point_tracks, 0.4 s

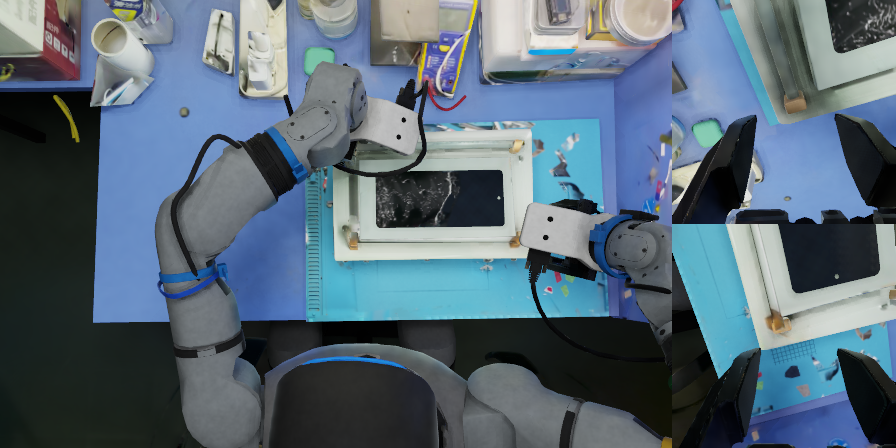R 266 11 672, -25 -10 96, 22 -97 -4, 54. L 23 -112 697, 15 12 98, -29 95 -7, 54. Camera 847, -4 -8 -100
0: (619.5, 246.0, 0.556)
1: (539.9, 261.0, 0.673)
2: (553.9, 204.3, 0.670)
10: (340.8, 108.3, 0.579)
11: (345.6, 165.2, 0.694)
12: (361.8, 112.0, 0.699)

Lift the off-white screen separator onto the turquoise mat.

0: (620.5, 249.9, 0.554)
1: (538.6, 270.4, 0.670)
2: (552.2, 208.8, 0.670)
10: (339.3, 106.5, 0.575)
11: (344.0, 168.0, 0.689)
12: (361.2, 109.8, 0.696)
